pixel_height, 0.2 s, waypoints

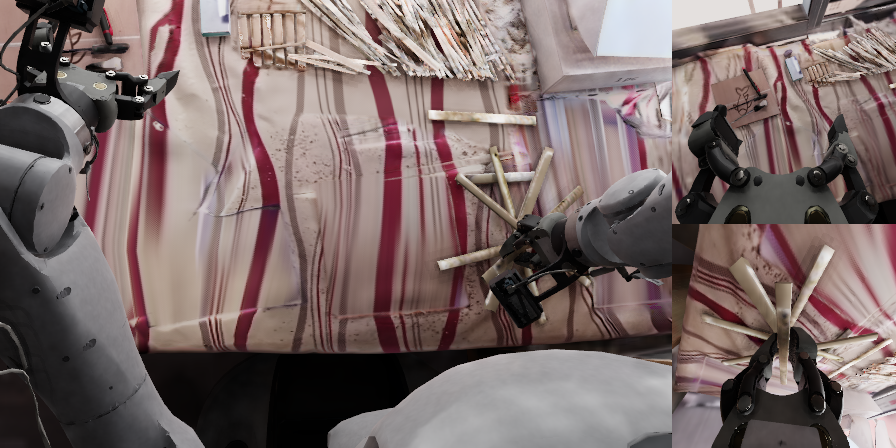R 384 804 114, -18 98 -1, -62 -10 78, 15. L -149 635 296, 19 60 77, 97 -1 -23, 121. Camera 852, 15 97 18, 99 -15 0

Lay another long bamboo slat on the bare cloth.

R522249070500502500485
